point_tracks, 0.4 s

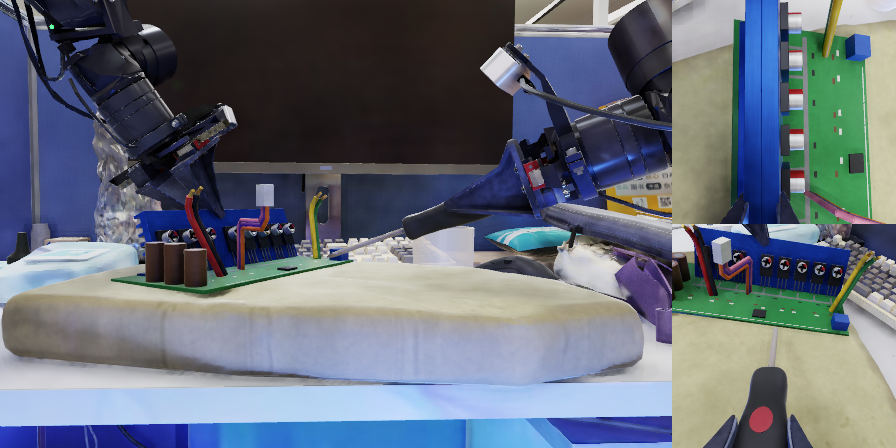R 109 -18 415, -82 32 48, 45 -15 88, 26. L -136 -12 522, 52 79 33, 80 -31 -51, 16. Camera 123, 0 -100 -5
0: (615.6, 147.8, 0.358)
1: (456.2, 205.8, 0.395)
2: (468.2, 199.8, 0.436)
10: (137.8, 116.7, 0.482)
11: (221.6, 207.4, 0.512)
12: (199.1, 218.1, 0.531)

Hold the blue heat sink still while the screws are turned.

0: (620.4, 148.8, 0.352)
1: (461.0, 203.3, 0.402)
2: (467.5, 203.3, 0.419)
10: (141.9, 121.0, 0.478)
11: (220.8, 215.3, 0.508)
12: (208.4, 221.5, 0.519)
